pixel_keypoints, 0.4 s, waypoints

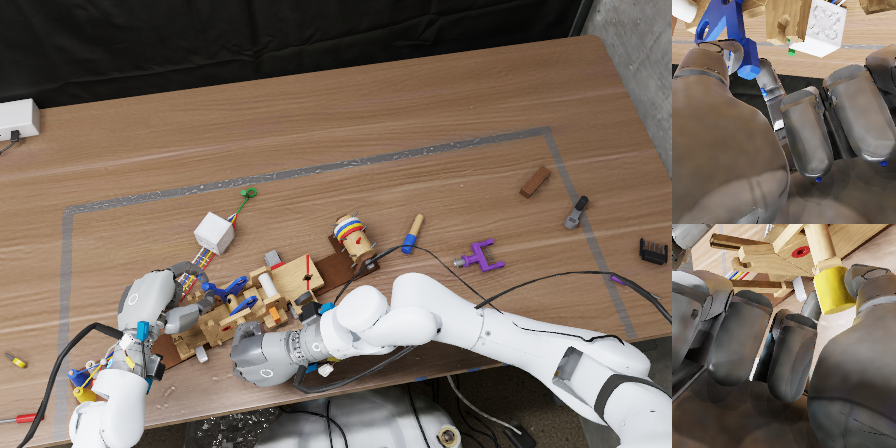R -145 205 1084, -39 -29 87, 88 -39 27, 21, tips -60 -148 231, -57 -177 232, -30 -145 134, -9 -147 131, 10 -153 122. L -218 107 1081, 53 2 85, -50 -80 33, 11, tips -57 157 220, -57 179 222, -30 153 127, -9 155 123, 10 161 115. Camera 1131, 0 -47 -88

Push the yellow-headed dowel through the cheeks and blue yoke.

R436726502410677504420669499t500500500m500500500r500500500 L320602500372587499377602502t500500500i500500500r500500500
